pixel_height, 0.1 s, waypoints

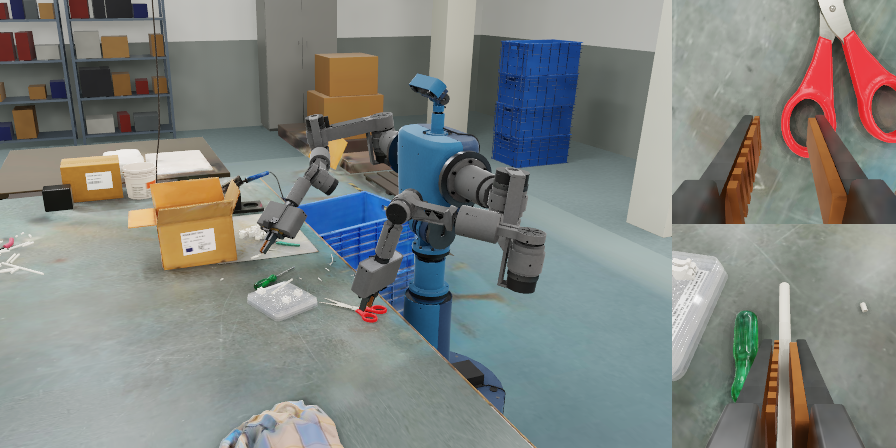R -217 715 1738, -47 66 -59, -78 0 63, 4. L 80 759 1462, -23 95 22, 66 -1 75, 21. Camera 811, 0 34 94, 100 0 0

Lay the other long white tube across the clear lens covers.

R268252097501501500496 L366304052500500500499
